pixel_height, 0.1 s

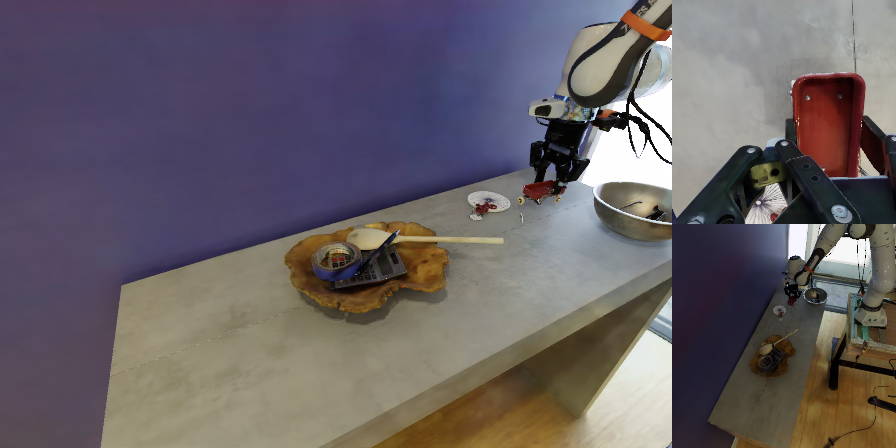R 513 383 734, 0 100 -1, 31 -1 -95, 50. Camera 442, -2 54 84, 100 4 0

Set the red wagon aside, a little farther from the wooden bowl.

R547186058501500500460
